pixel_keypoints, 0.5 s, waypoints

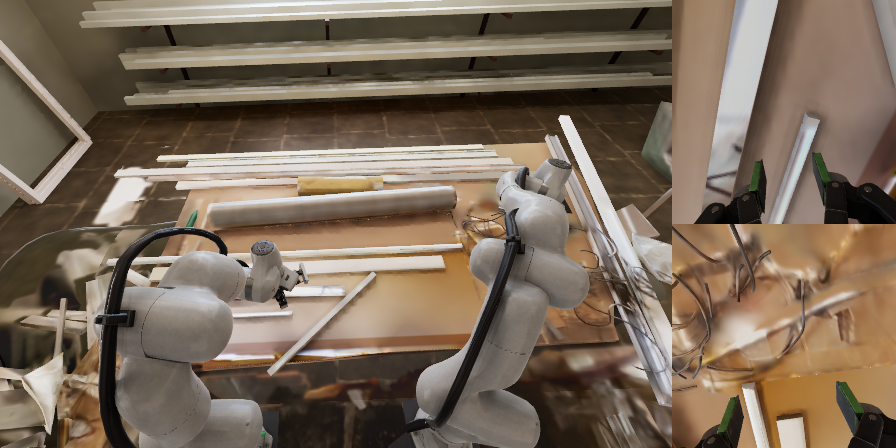R 689 39 1181, 2 65 76, 3 76 -65, 88. L -210 294 1161, 2 65 76, 43 68 -60, 47. Camera 1145, -2 -65 -76

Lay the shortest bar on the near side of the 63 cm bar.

R689484500 L489610471499643474484622473
